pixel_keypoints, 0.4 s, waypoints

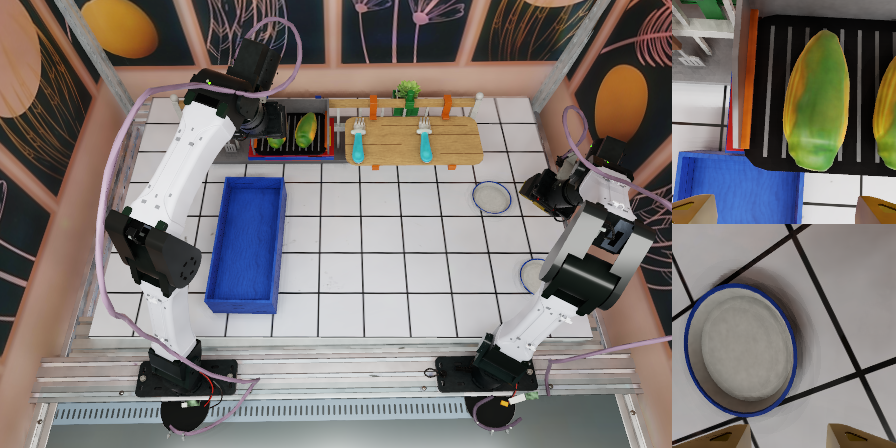R 449 -61 1006, -19 2 98, 82 56 15, 29. L -150 -196 875, -1 -6 100, 100 -5 0, 48. Camera 945, 0 -48 -88

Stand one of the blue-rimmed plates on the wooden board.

R730458517685460514698475513 L414337500443352500406355500
